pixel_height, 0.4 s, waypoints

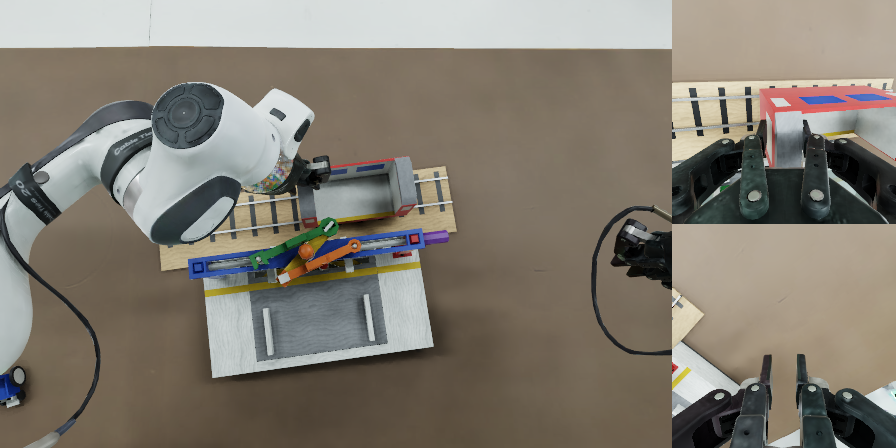R 398 614 41, 0 100 0, 81 0 -59, 20. L -44 746 179, 27 96 4, 95 -27 15, 37. Camera 873, 1 99 15, 100 -1 0

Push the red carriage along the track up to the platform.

R629264259500500500499 L261200127500503502499
